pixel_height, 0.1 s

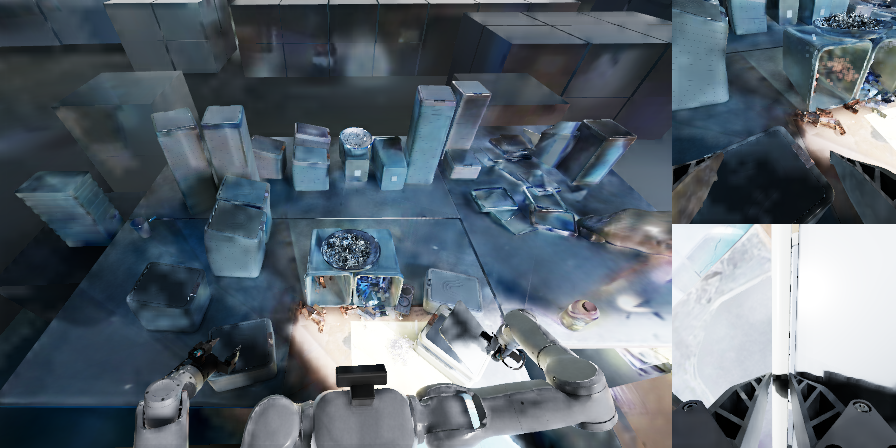R 586 1129 376, -2 100 -1, -74 -1 67, 12. L -364 944 347, 26 56 79, 95 0 -31, 83. Camera 1269, 0 72 69, 100 1 0

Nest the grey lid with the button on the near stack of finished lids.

R490354145501499499488
